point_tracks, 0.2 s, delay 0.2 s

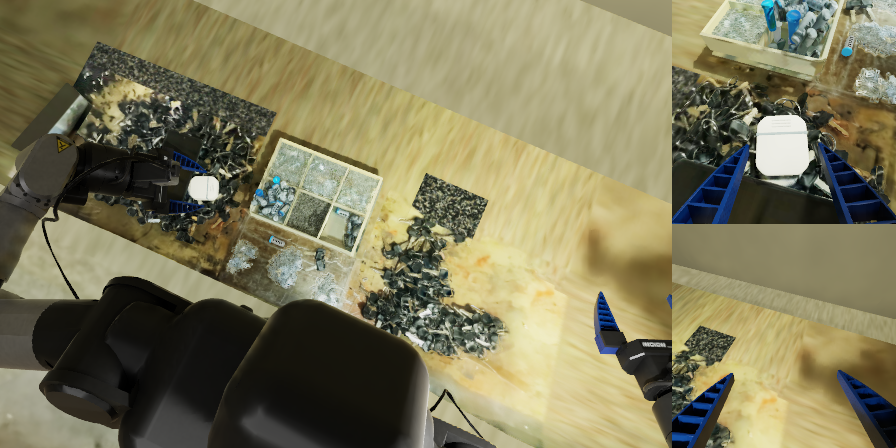R 463 122 764, 4 -69 72, 100 4 -1, 102. L -282 -72 1011, 71 13 69, -2 99 -16, 68. Camera 1020, 0 -17 -99
0: (671.4, 374.1, 0.678)
1: (596.6, 301.4, 0.765)
2: (676.5, 305.1, 0.763)
10: (139.6, 177.0, 0.928)
11: (196.1, 209.7, 1.003)
12: (199.0, 167.6, 1.018)

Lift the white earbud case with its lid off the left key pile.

0: (657.5, 368.1, 0.683)
1: (582.2, 298.4, 0.770)
2: (660.3, 298.2, 0.770)
10: (139.0, 176.0, 0.925)
11: (195.8, 205.3, 1.003)
12: (198.2, 170.1, 1.015)
